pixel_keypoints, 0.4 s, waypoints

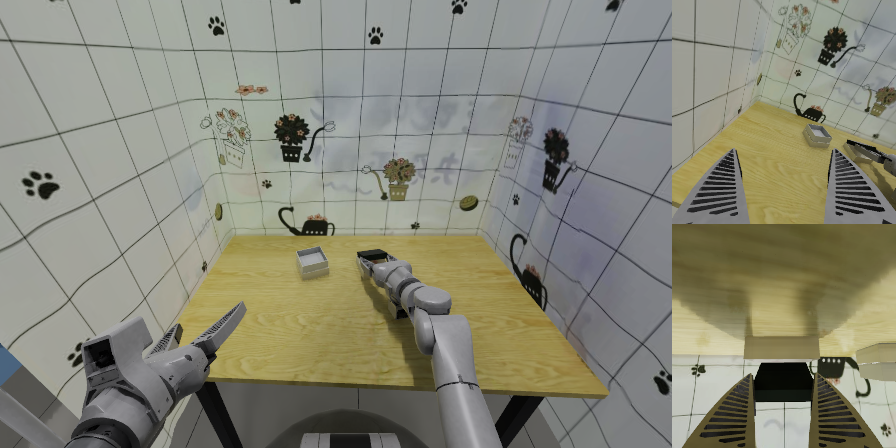R 123 111 854, -20 -20 96, -98 11 -18, 76. L -235 177 505, -1 -19 98, 94 -33 -5, 118. Base. Camera 596, -1 -86 -52

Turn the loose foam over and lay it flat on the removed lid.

R554580501553556500527562503 L338708500 B500500500
